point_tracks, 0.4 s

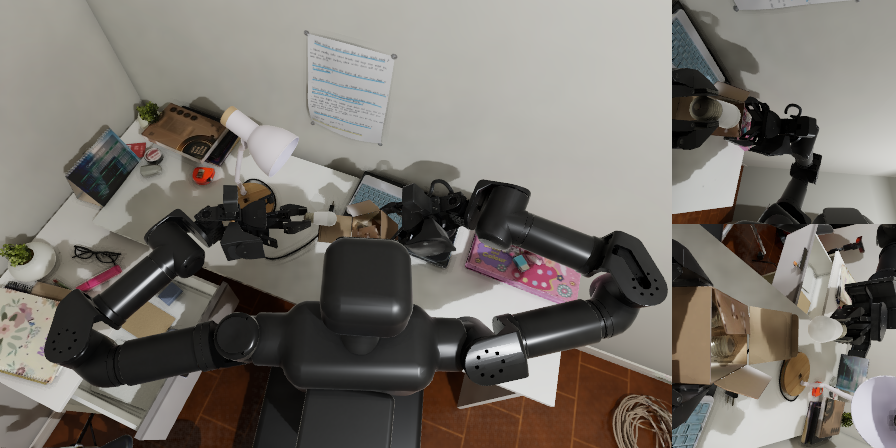R 107 14 1008, -81 20 55, 6 -90 42, 81. L -76 -15 947, 99 -10 12, 14 87 -47, 25. Camera 1064, 1 -47 -88
0: (422.6, 219.8, 0.943)
1: (378.1, 248.0, 0.987)
2: (378.8, 211.8, 1.030)
10: (252.7, 222.5, 0.932)
11: (304.9, 225.9, 0.937)
12: (302.9, 209.6, 0.958)

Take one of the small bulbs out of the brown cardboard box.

0: (396.1, 244.9, 0.964)
1: (348.2, 267.6, 0.978)
2: (350.3, 234.8, 1.031)
10: (252.7, 222.6, 0.932)
11: (304.6, 223.7, 0.940)
12: (303.2, 212.0, 0.955)
